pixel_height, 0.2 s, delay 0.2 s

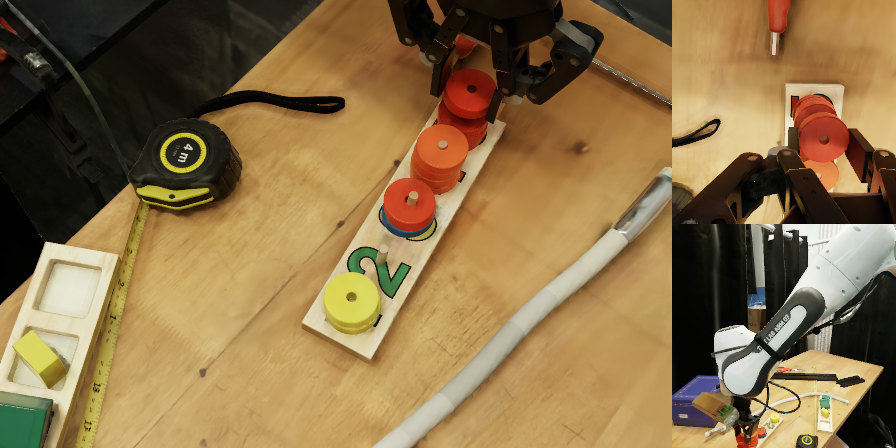R 93 496 363, -1 100 0, 87 1 -49, 35. Camera 568, 0 89 46, 100 0 0

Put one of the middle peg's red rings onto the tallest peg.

R471095067500500499465
